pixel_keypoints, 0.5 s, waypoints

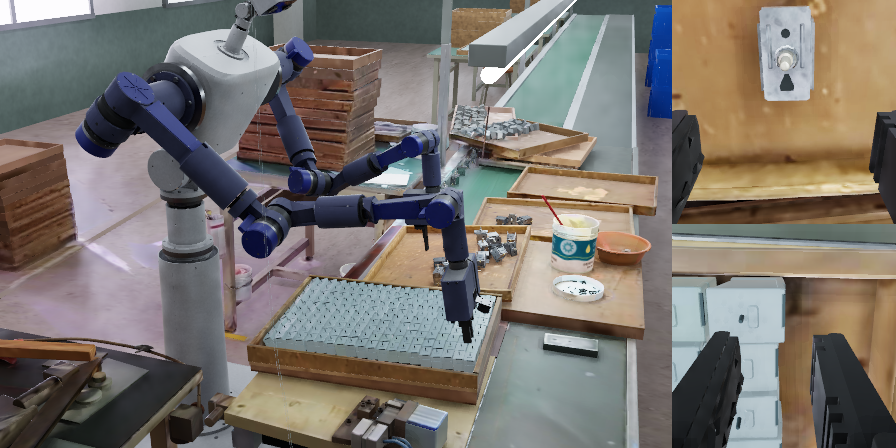R 267 223 1550, 17 94 28, -31 32 -89, 17. L 261 57 2001, 10 95 30, 92 3 -39, 42. Base. Head 0 58. Camera 876, 0 -94 -34

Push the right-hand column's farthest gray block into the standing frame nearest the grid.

R619606518637679511636689516 L598471502610537503590536502 B499500500 E500499
